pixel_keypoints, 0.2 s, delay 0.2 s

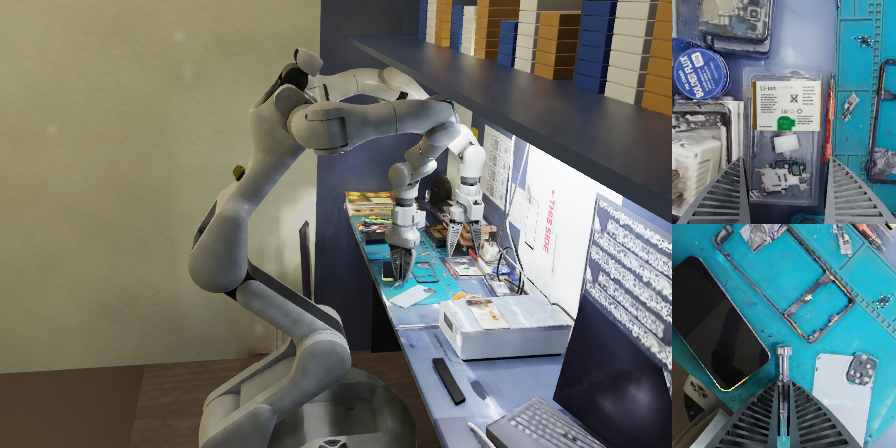R 204 166 1985, 0 94 34, 78 21 -59, 8. L 422 94 2128, -1 94 35, -99 5 -15, 84. Base. Camera 867, 0 -94 -34

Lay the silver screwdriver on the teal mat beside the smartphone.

R567528500564580499568583502 L629492500612544500640541500 B500500500
